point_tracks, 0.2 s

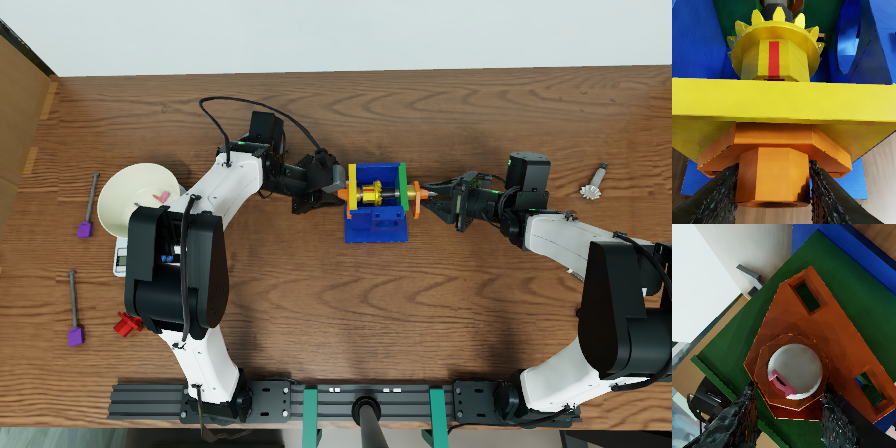R 180 -59 760, -82 -22 53, 4 90 43, 29. L 5 -60 770, 82 18 54, 3 94 -35, 27. Camera 799, -4 -34 -94
0: (489.4, 206.0, 0.697)
1: (427.6, 182.6, 0.750)
2: (426.0, 205.6, 0.771)
10: (284.8, 179.7, 0.705)
11: (338.7, 204.9, 0.762)
12: (338.0, 183.6, 0.778)

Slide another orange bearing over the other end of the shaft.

0: (489.3, 206.5, 0.699)
1: (428.5, 183.3, 0.756)
2: (426.9, 204.9, 0.775)
10: (285.0, 179.8, 0.705)
11: (338.6, 198.8, 0.767)
12: (338.3, 189.7, 0.774)
